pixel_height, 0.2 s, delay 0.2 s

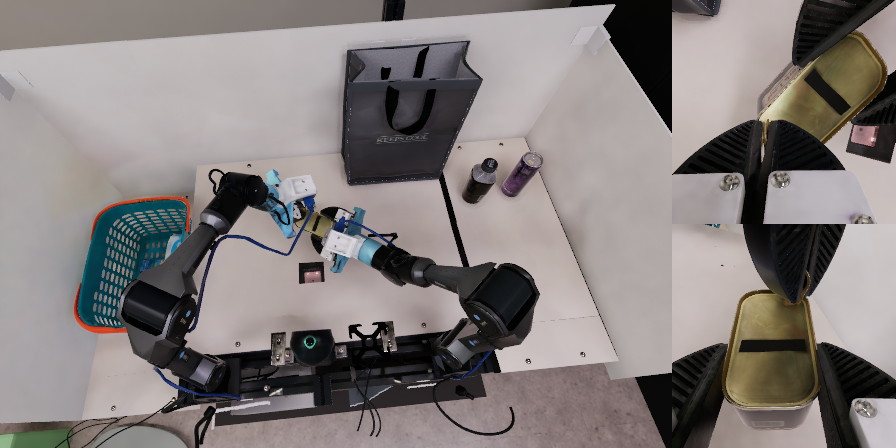R -50 819 418, -71 37 59, 37 -51 77, 53. L -104 794 448, 35 89 29, 29 19 -94, 3. Camera 958, -1 89 46, 100 1 0

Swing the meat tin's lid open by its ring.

R321225139499501501459 L298210173502501491497
